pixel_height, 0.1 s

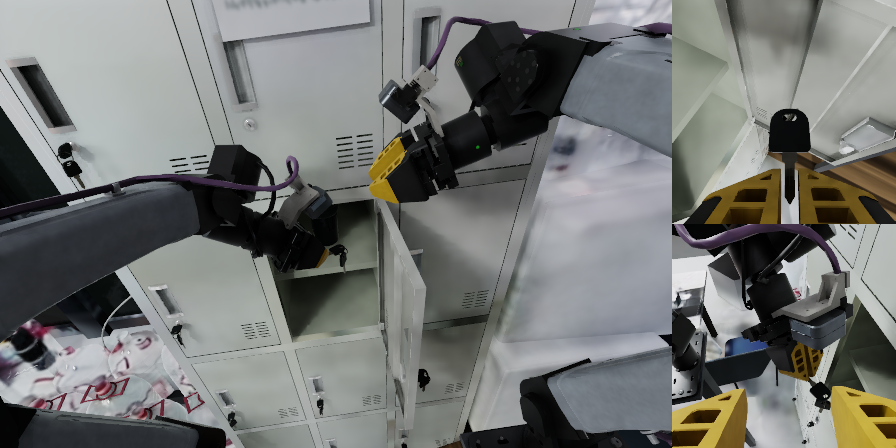R 38 176 359, -92 40 8, 9 0 100, 38. L -58 320 395, 68 66 33, 52 -11 -85, 4. Camera 727, -6 56 83, 100 10 0

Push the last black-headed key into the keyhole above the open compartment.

R378179552 L326222474517518489496
